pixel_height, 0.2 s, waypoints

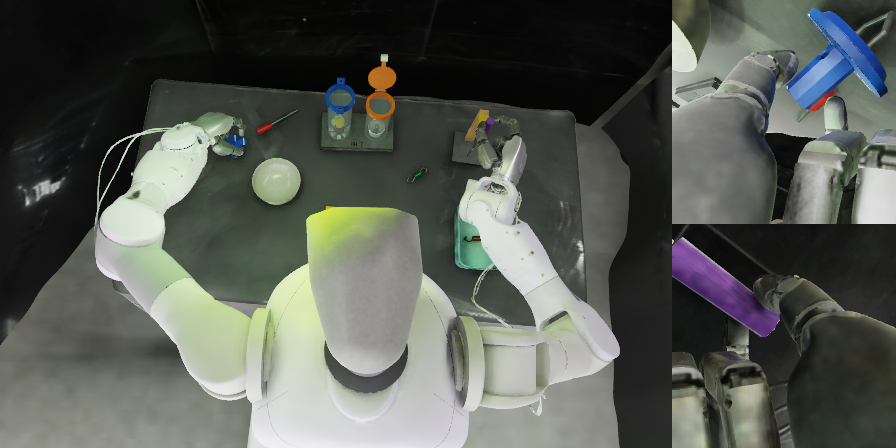R 363 1063 571, -34 27 90, -94 -2 -35, 16, tips -44 -82 196, -43 -106 196, -25 -78 96, -5 -81 91, 14 -87 81. L -238 1240 605, 36 93 4, -9 -1 100, 34, tips -48 73 197, -47 116 197, -26 76 99, -5 79 94, 13 84 83. Camera 1285, 1 96 29, 100 -1 0

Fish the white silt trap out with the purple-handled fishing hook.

R471116242502491507484t500500500i500500500 L240142044500500500502t500500500i500500500
